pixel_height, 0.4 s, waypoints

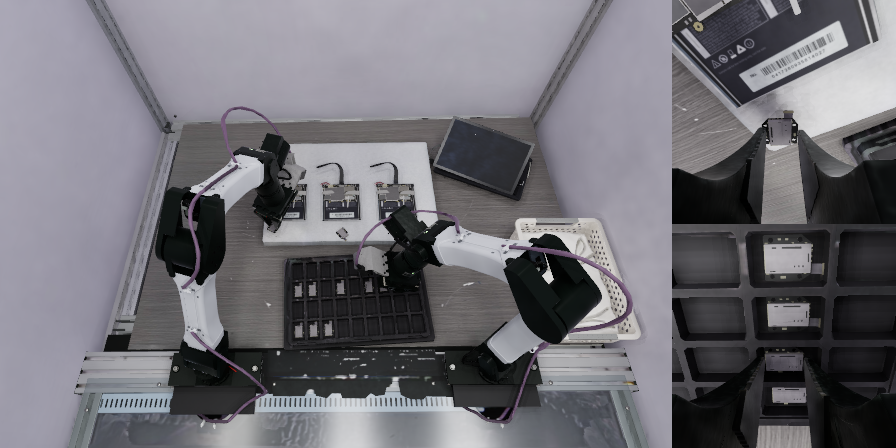R 126 940 365, -40 92 -3, -4 1 100, 28. L -183 913 528, 7 99 13, 88 0 -47, 24. Camera 963, -2 87 50, 100 2 0

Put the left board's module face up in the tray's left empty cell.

R397284023500500500489 L275226037497500501489
